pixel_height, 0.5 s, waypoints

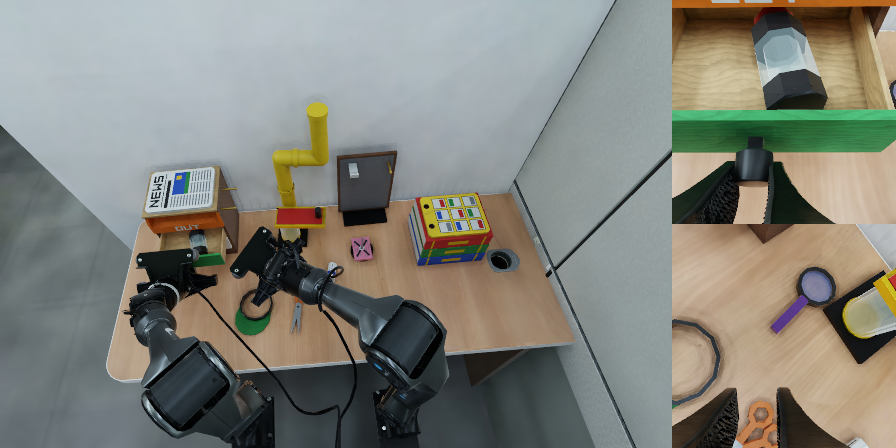R -155 788 395, -24 87 43, 56 -24 79, 23. L -360 800 399, -8 72 69, 99 0 11, 19. Camera 916, -2 83 55, 100 2 0

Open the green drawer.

R275271128500500500501 L187283118500500500493
